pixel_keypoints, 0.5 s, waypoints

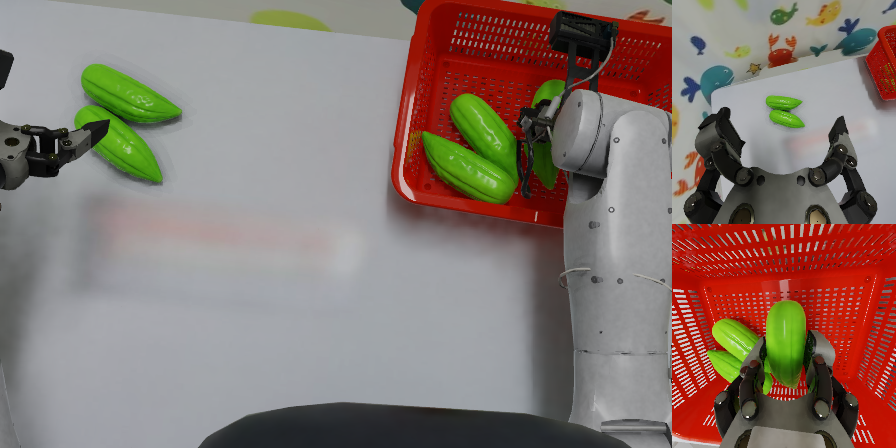R 261 -124 1023, -1 -19 98, 98 21 5, 51. L -291 -124 842, 30 -63 72, 94 34 -9, 121. Camera 1033, 0 -20 -98

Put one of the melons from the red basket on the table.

R751361456707333460732339458
